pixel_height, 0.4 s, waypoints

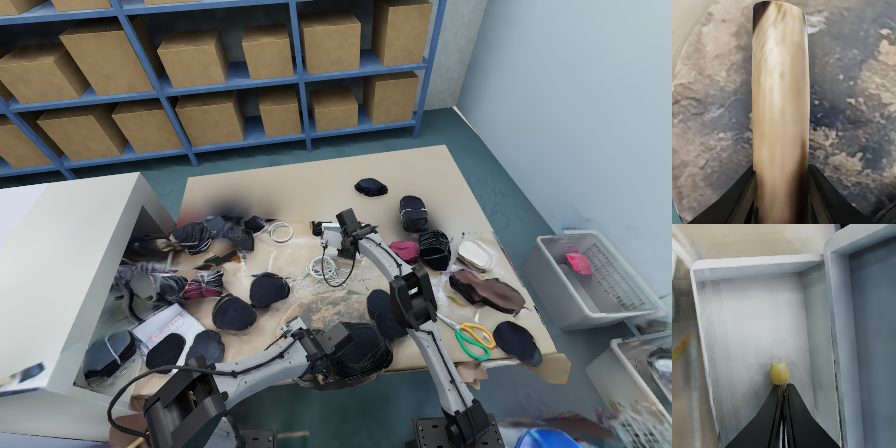R 2 870 624, -24 86 44, 21 -40 89, 4. L -108 845 247, -22 91 36, 79 -5 61, 28. Camera 895, -2 76 65, 100 3 0

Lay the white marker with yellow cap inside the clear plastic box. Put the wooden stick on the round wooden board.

R343248025500500500496 L305354030501499507472
